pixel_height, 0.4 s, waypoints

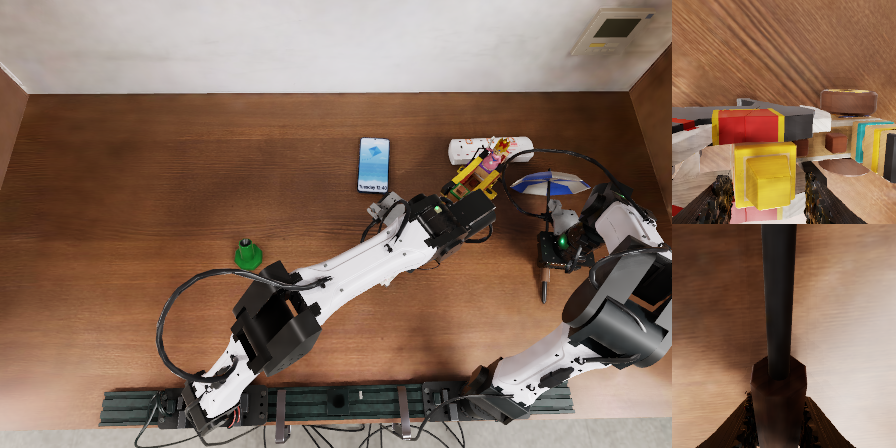R 469 833 268, 1 100 -1, 99 -1 -11, 16. L 150 732 279, -2 93 36, 71 -24 66, 36. Camera 860, 1 92 39, 100 -1 0

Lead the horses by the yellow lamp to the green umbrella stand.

R561247084515499492484 L407241123500500502499
